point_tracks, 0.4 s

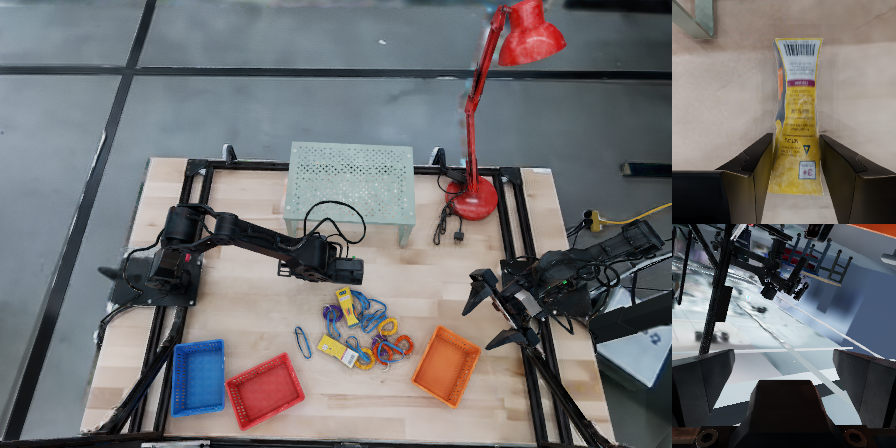R 292 214 818, -80 55 -24, 57 82 -2, 79. L -49 115 1029, -1 10 99, 100 10 0, 30. Camera 1019, 1 -43 -90
0: (519.0, 293.9, 0.847)
1: (464.6, 308.6, 0.820)
2: (492.6, 348.6, 0.817)
10: (315.0, 269.2, 0.909)
11: (326.7, 269.7, 1.029)
12: (307.5, 267.9, 1.029)

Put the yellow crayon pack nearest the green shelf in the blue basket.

0: (519.1, 293.9, 0.847)
1: (464.6, 308.6, 0.819)
2: (492.6, 348.6, 0.817)
10: (283.9, 297.4, 0.851)
11: (286.3, 299.5, 0.969)
12: (278.0, 299.1, 0.966)
